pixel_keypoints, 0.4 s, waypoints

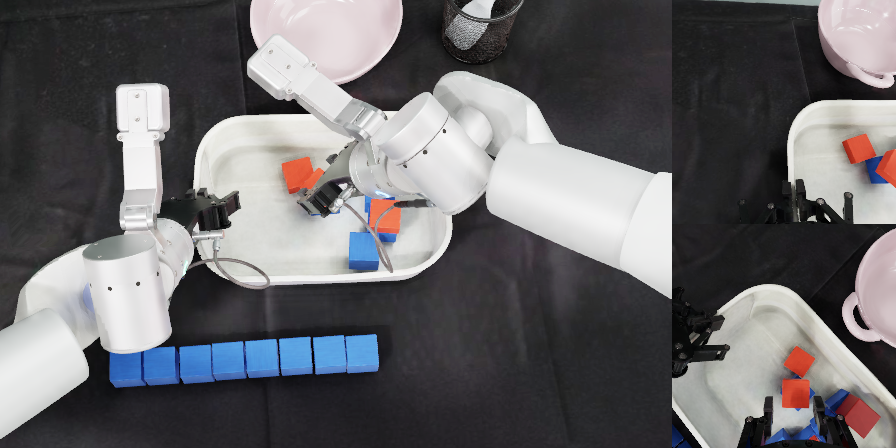R -11 -45 1099, -35 4 93, 63 -73 27, 39. L -142 -25 1123, 10 -34 94, 99 -7 -13, 4. Camera 1110, 0 -35 -94

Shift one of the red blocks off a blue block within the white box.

R529405503464452502505386503 L334525500372462500353465500
